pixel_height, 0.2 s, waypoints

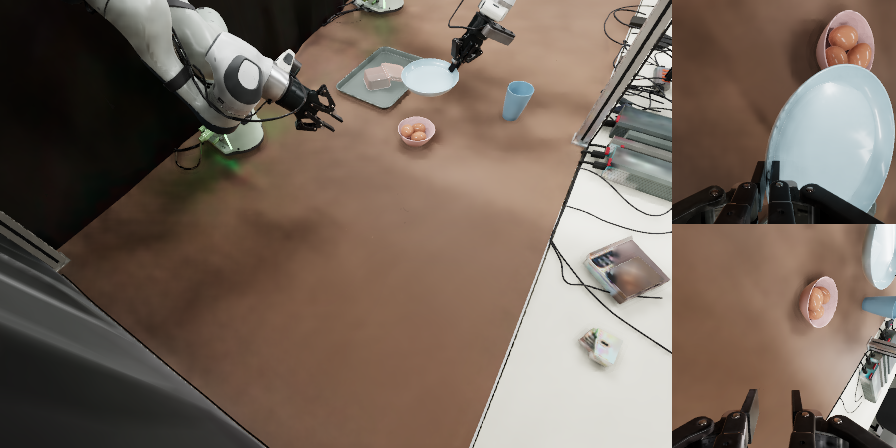R -56 657 791, 71 70 4, 67 -69 28, 30. L 339 730 1117, -48 86 -17, -81 -51 -30, 8. Camera 863, -6 82 57, 100 8 0

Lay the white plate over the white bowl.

R334123203500500501499 L448076132499477501492
